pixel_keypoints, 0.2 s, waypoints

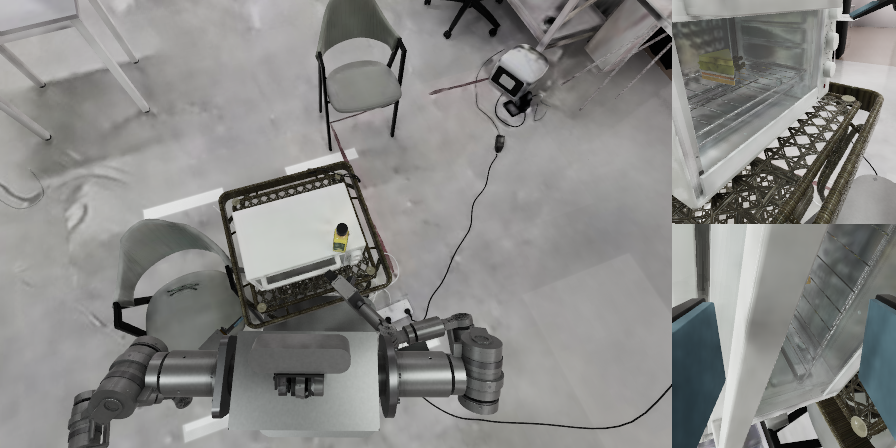R -14 189 1149, -60 -46 65, 36 57 74, 46. L -298 360 1127, 65 -69 33, 76 62 -20, 82. Camera 1412, 2 -34 -94

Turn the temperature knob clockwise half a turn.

R519617502493576499503588506 L387699500
